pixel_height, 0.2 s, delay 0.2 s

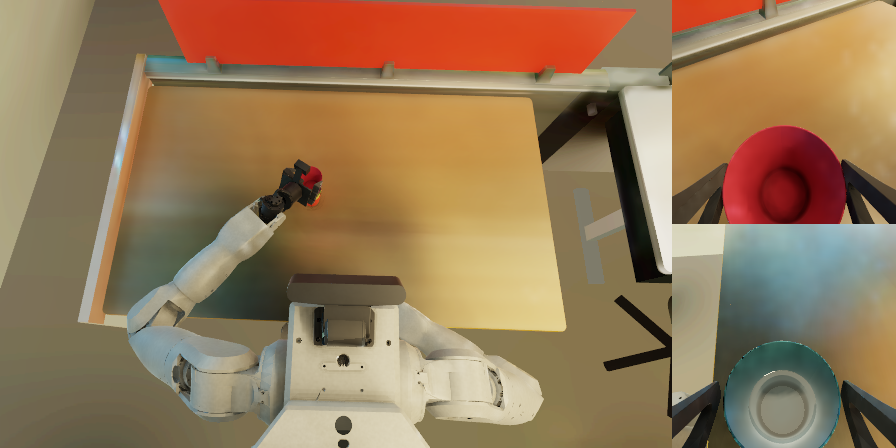R -37 1338 177, -83 53 17, 21 0 98, 89. L -70 1194 531, 47 53 70, 83 0 -56, 78. Camera 1423, 1 95 30, 100 -1 0

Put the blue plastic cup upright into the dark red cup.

R318295084499499499494 L309180192501500501496
